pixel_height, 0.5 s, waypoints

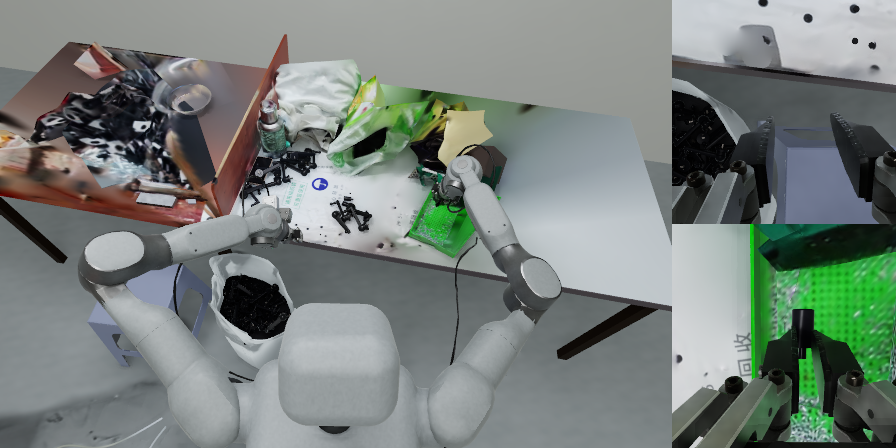R 374 1091 827, 4 94 33, 87 13 -48, 13. L -113 1099 670, 19 92 34, 98 -19 -3, 34. Camera 1173, 1 83 56, 100 -2 0

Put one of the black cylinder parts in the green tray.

R446213028500503499487 L336225097500459486495
